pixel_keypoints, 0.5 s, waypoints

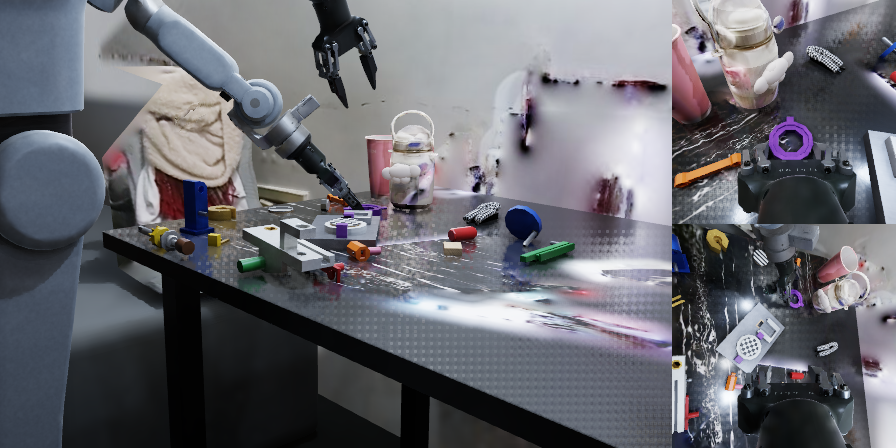R 36 -209 1189, 29 76 59, 73 -57 37, 58. L 52 -30 1498, 70 68 22, 10 22 -97, 66. Camera 304, 0 -98 -22

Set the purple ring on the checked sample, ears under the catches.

R504214499497336506546288506 L483395497527460511523455484
